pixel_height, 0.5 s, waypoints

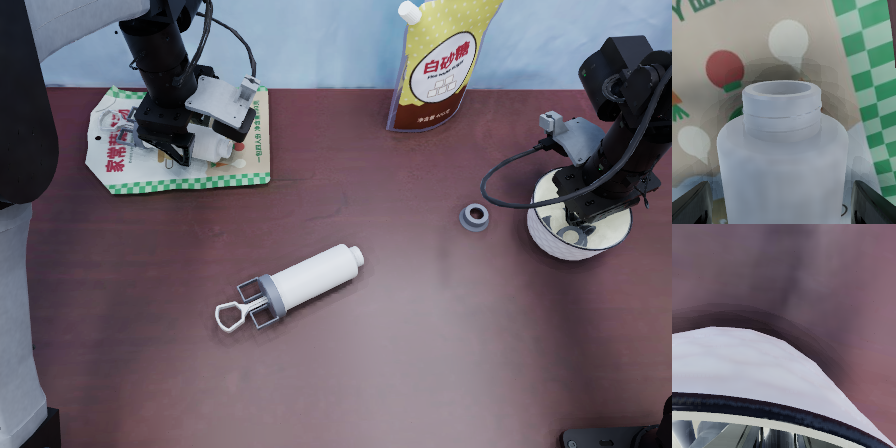R 334 559 334, 8 100 3, 92 -9 38, 18. L -179 551 441, 4 100 -2, -24 -1 -97, 66. Camera 584, 3 87 49, 100 -3 0

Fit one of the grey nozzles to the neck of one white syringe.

R579215024500501500501 L193141031500500499499
